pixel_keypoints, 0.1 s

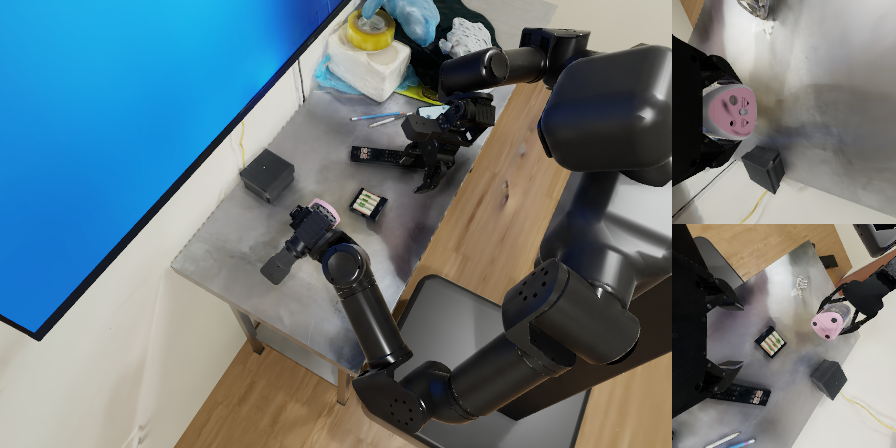R 175 -109 1141, -48 54 69, -27 -84 47, 80. L -49 1 1117, 0 -9 100, -74 -67 -6, 77. Camera 1059, 0 -50 -87

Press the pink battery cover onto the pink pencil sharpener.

R606381500583459499566405501 L486492502467474499486520499
